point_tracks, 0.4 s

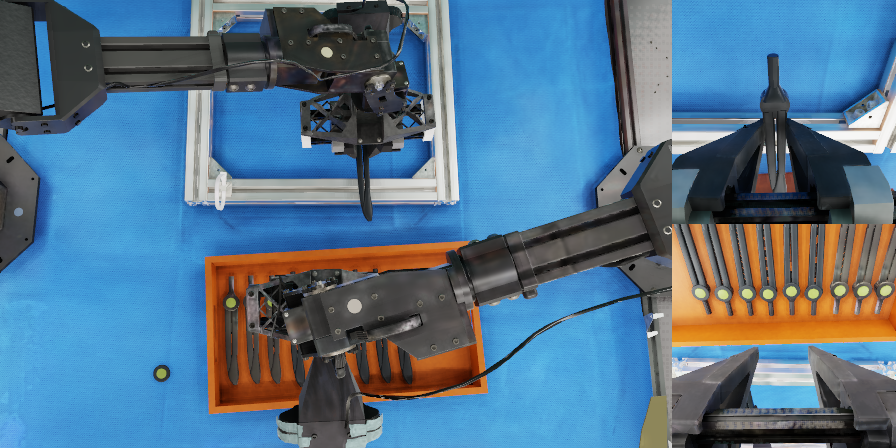R -13 83 652, -3 7 100, -100 3 -4, 38. L 34 -96 754, -1 26 97, 100 -6 2, 12. Camera 787, 4 -19 -98
0: (326.3, 307.2, 0.532)
1: (350.6, 298.7, 0.653)
2: (297.9, 300.5, 0.651)
10: (368.2, 105.2, 0.638)
11: (375.2, 147.5, 0.755)
12: (350.0, 148.9, 0.754)

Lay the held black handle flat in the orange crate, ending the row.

0: (326.1, 307.2, 0.532)
1: (350.9, 298.7, 0.653)
2: (297.7, 300.5, 0.651)
10: (351.2, 133.9, 0.598)
11: (358.2, 173.8, 0.714)
12: (341.6, 175.0, 0.713)
